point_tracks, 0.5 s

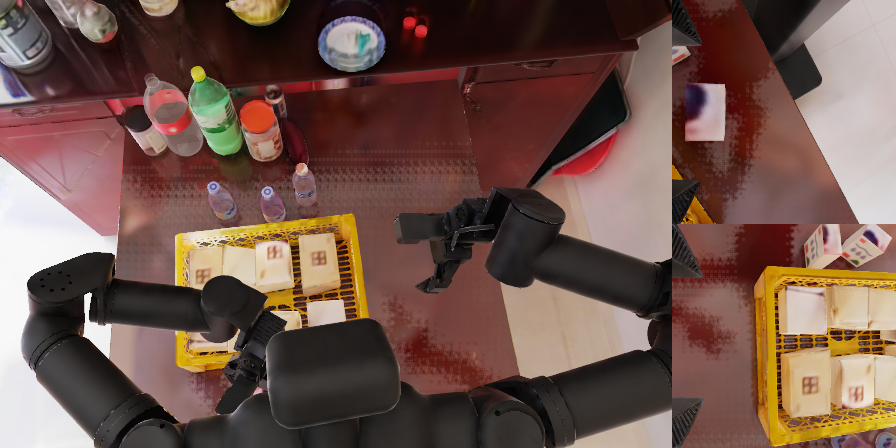R 159 80 1048, -32 37 87, -9 -93 36, 96. L -160 362 1100, -13 63 77, -91 -39 17, 103. Camera 1313, -2 -37 -93
0: (444.8, 243.5, 0.944)
1: (419.0, 291.7, 1.027)
2: (410.7, 236.8, 1.069)
10: (261.4, 371.7, 1.008)
11: (234.7, 382.3, 1.110)
12: (286.0, 408.3, 1.089)

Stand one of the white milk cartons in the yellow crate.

0: (444.8, 243.6, 0.944)
1: (419.0, 291.7, 1.027)
2: (410.7, 236.9, 1.069)
10: (262.8, 373.3, 1.019)
11: (237.4, 383.9, 1.121)
12: (285.3, 408.9, 1.101)
